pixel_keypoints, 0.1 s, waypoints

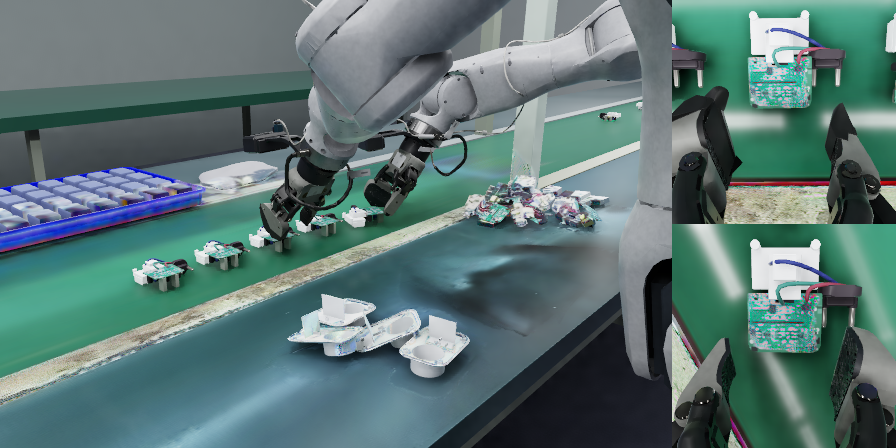R 85 -33 1169, -52 85 7, -35 -29 89, 67. L -78 -1 1000, -40 68 62, 69 -22 69, 60. Camera 355, 0 -95 -31

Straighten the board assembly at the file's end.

R575398500548483514537473485 L483413492473486495435503491
